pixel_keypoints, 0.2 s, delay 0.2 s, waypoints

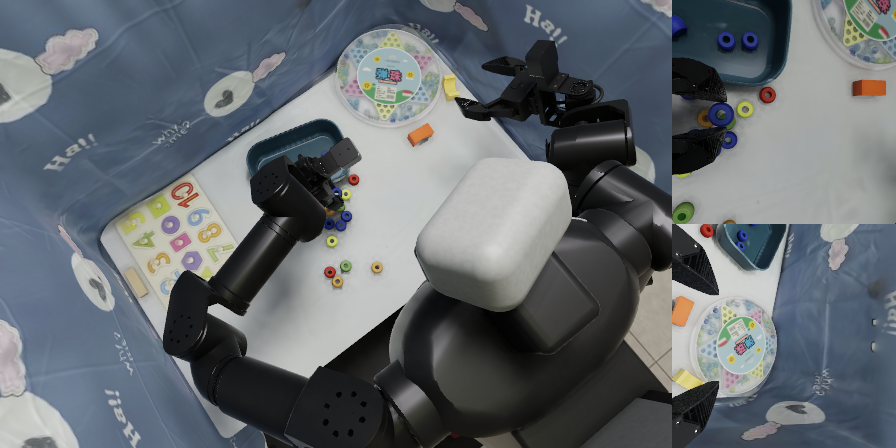R 278 -303 1009, -62 -39 68, 64 -76 14, 92. L -1 -71 1112, 35 4 94, 48 85 -22, 27. Camera 1157, 0 -23 -97

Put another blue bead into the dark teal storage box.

L446401543470422541465407537
